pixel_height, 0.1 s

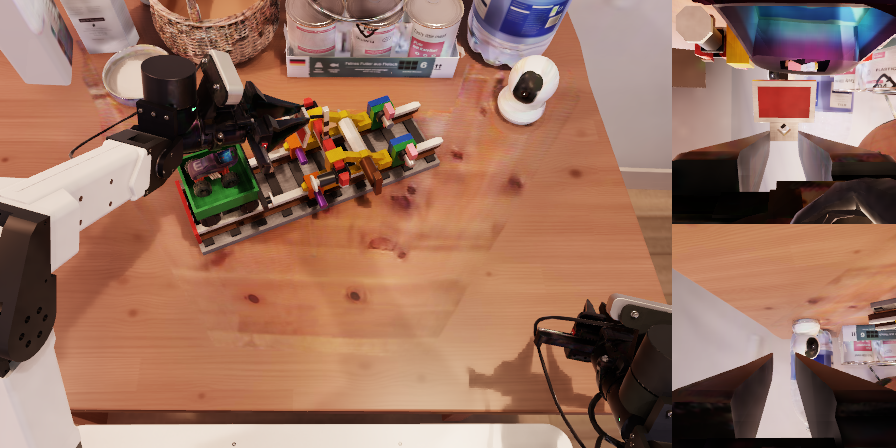R 335 635 202, 16 58 80, -98 0 20, 16. L -35 614 471, 89 27 37, -39 3 92, 21. Camera 784, 3 90 44, 100 -3 0

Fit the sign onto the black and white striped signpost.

R596310149500500500499 L300116170501501500488
